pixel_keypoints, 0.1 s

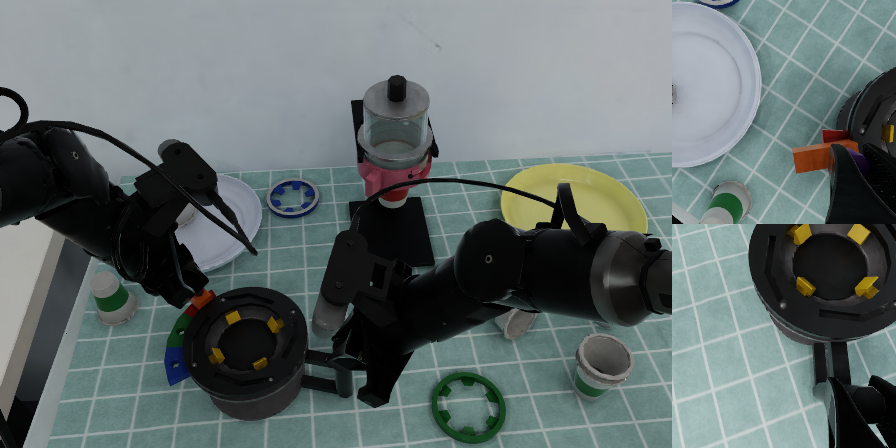R 6 126 565, -56 46 69, 22 -72 66, 18. L -153 55 601, 38 43 82, 61 55 -57, 14. Camera 586, -4 -68 -73

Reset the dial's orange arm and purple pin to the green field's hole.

R586624500503704508508673492 L274500488360582495349561485
